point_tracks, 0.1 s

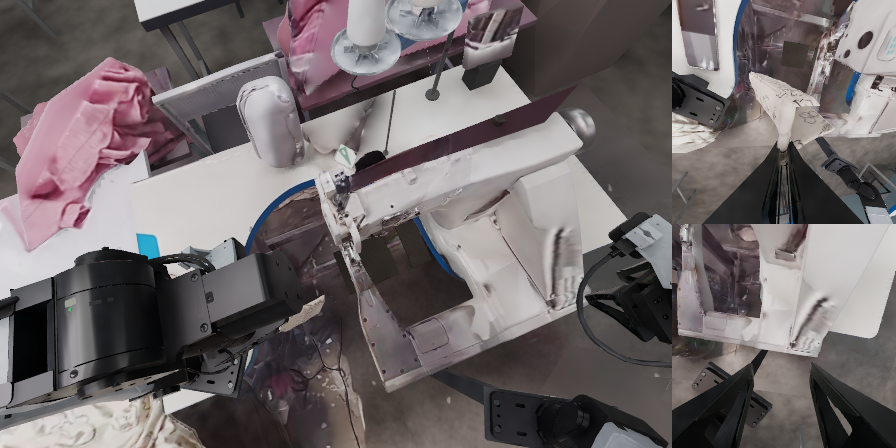R 388 91 432, -11 10 99, 85 -51 14, 60. L -93 129 427, 22 25 94, 84 -54 -5, 8. Camera 712, -7 -34 -94
0: (729.9, 301.3, 0.313)
1: (591.6, 304.1, 0.426)
2: (632.6, 273.3, 0.437)
10: (219.3, 320.1, 0.314)
11: (277.6, 311.3, 0.426)
12: (260.6, 322.0, 0.427)

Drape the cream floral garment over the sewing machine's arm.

0: (729.9, 301.3, 0.313)
1: (591.2, 304.3, 0.426)
2: (632.7, 273.0, 0.438)
10: (277.1, 362.2, 0.322)
11: (324.6, 346.3, 0.430)
12: (312.4, 352.0, 0.433)
